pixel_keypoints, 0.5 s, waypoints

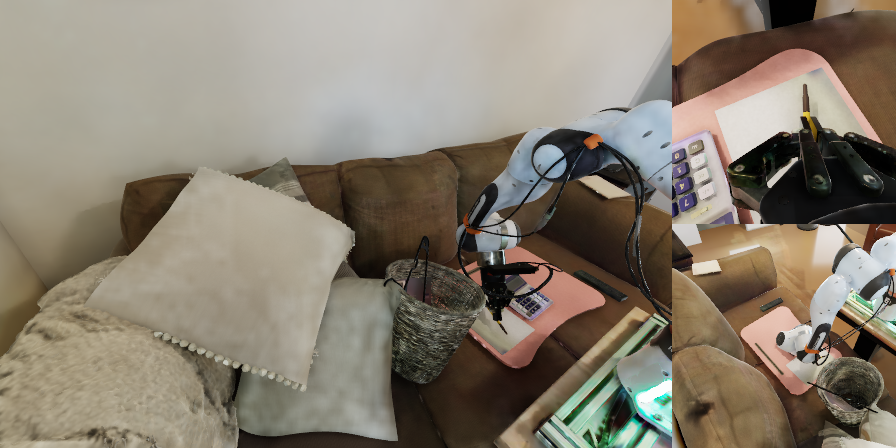R 536 308 1017, 5 99 -11, -99 4 -10, 7. Camera 1025, 6 -82 -57

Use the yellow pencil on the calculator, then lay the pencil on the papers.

R650583520656636521651636522
